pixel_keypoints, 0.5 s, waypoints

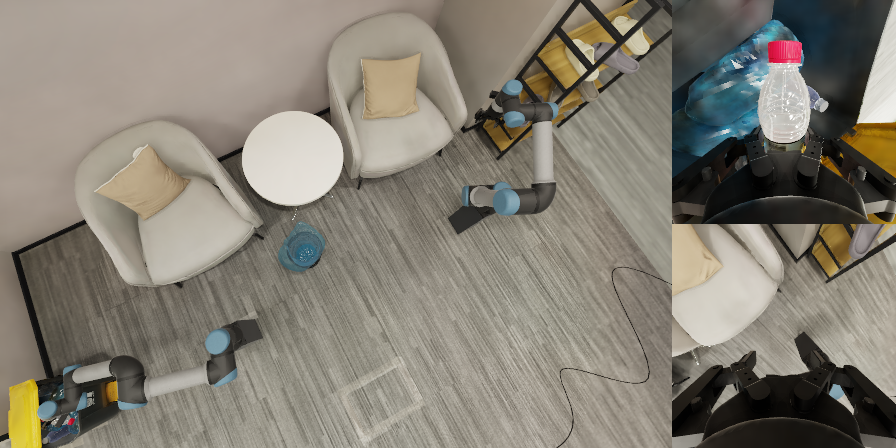R 774 -516 1779, 0 28 96, 97 24 -7, 85. L -1525 1038 1855, -49 51 71, -19 73 -66, 59. Camera 1869, 0 -25 -97

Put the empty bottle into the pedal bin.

L219782509220791516224779502
